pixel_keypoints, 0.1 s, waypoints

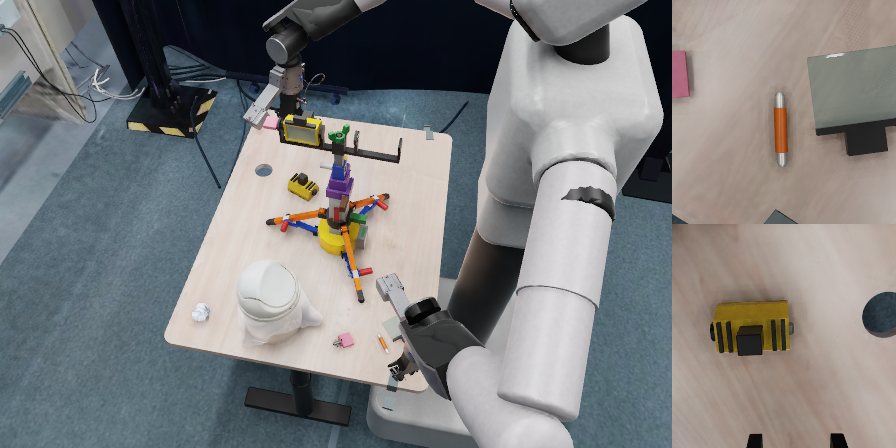R -108 -231 1341, 0 59 81, -79 -50 36, 37. L 144 308 1101, -5 55 84, 92 -29 25, 18. Camera 1121, 0 -60 -80

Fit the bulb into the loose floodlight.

R456321510469385507451367510 L571671509569701506556708508
